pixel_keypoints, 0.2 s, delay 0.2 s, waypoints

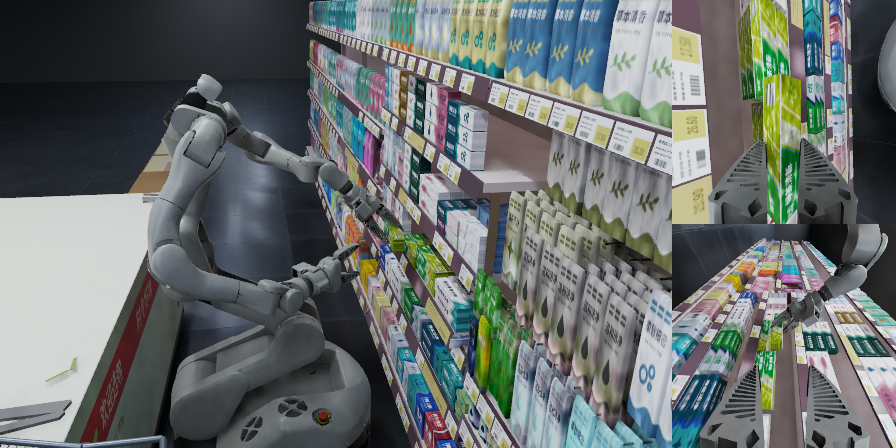R 61 111 1865, 61 -27 74, 0 -94 -34, 85. L 209 37 2155, 70 66 28, -71 67 20, 59. Camera 1419, 0 -94 -34

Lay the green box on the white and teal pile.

R496572500519578501520528499 L525478481540525474554508469
